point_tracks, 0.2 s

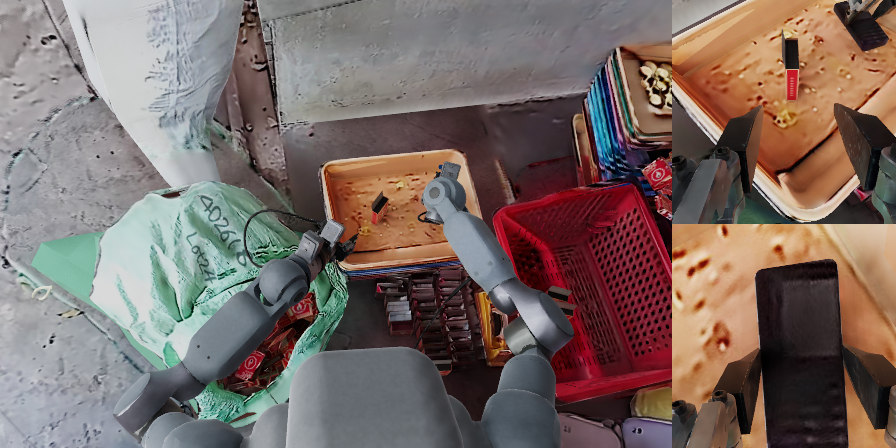R 292 -58 1493, 14 2 99, 95 29 -14, 52. L 33 17 1314, 48 -35 80, 82 51 -26, 45. Camera 1517, -2 -43 -90
0: (440.3, 201.0, 1.374)
1: (425.9, 200.0, 1.498)
2: (450.4, 207.2, 1.488)
10: (325.4, 249.4, 1.217)
11: (359.8, 237.4, 1.305)
12: (338.4, 224.1, 1.322)

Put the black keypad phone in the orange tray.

0: (440.0, 203.9, 1.395)
1: (427.2, 203.1, 1.518)
2: (449.3, 209.5, 1.508)
10: (325.4, 249.4, 1.217)
11: (359.9, 237.5, 1.305)
12: (338.2, 224.0, 1.323)
